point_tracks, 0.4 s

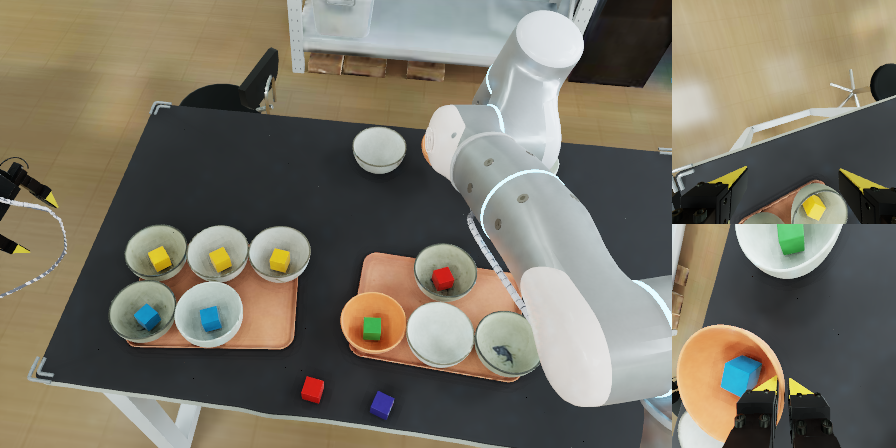R 246 -115 1116, -8 34 94, 28 91 -30, 5. L -503 1 939, 10 37 93, 37 -88 31, 84. Camera 940, 0 -58 -82
0: (479.6, 137.0, 1.003)
1: (457.8, 160.9, 1.120)
2: (462.2, 171.7, 1.112)
10: (-13.2, 195.0, 0.828)
11: (51.7, 197.9, 0.955)
12: (18.4, 252.4, 0.923)

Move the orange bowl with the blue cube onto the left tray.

0: (451.4, 151.0, 0.935)
1: (431.5, 175.6, 1.050)
2: (435.2, 185.1, 1.044)
10: (-13.2, 195.1, 0.828)
11: (51.8, 197.9, 0.955)
12: (18.4, 252.6, 0.923)
